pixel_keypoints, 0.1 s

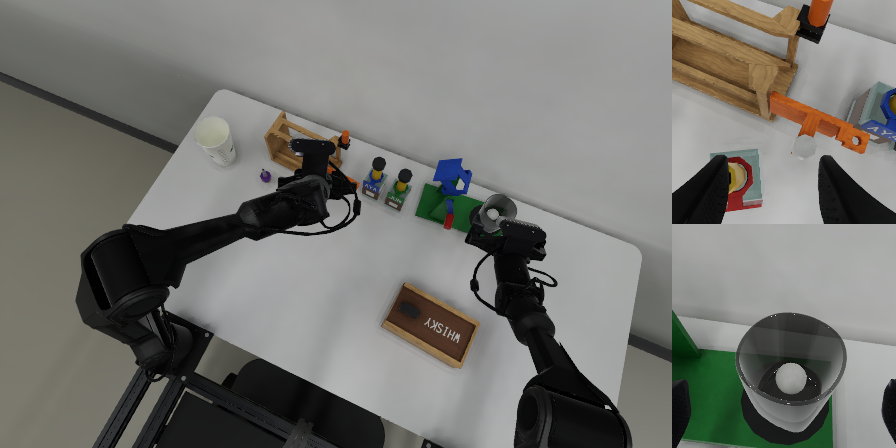R 360 2 808, 21 -61 77, 97 23 -8, 99. L -29 -93 769, 7 -27 96, 99 9 -5, 43. Camera 869, 0 -34 -94

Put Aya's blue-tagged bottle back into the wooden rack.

R673558500635491501693511500 L496444506520434502488424506
